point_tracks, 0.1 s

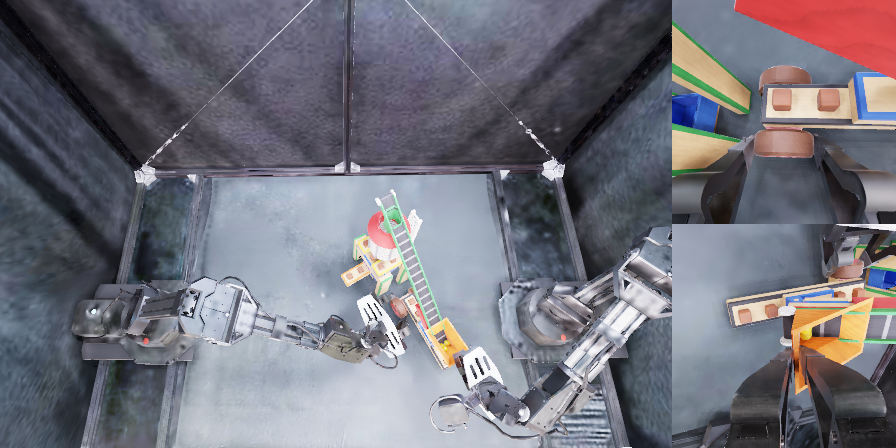R 260 290 886, -28 -12 95, -43 -87 -23, 3. L 153 209 1027, 45 -21 87, 52 85 -7, 51. Camera 1056, -2 -40 -92
0: (493.4, 386.9, 0.771)
1: (459.5, 363.5, 0.888)
2: (455.6, 355.1, 0.883)
10: (380.5, 328.8, 0.923)
11: (405.3, 320.7, 1.024)
12: (390.3, 295.8, 1.029)

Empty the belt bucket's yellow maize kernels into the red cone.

0: (493.4, 386.9, 0.771)
1: (459.2, 363.0, 0.888)
2: (455.9, 355.6, 0.883)
10: (380.5, 328.7, 0.923)
11: (401.0, 313.6, 1.026)
12: (394.6, 302.9, 1.028)
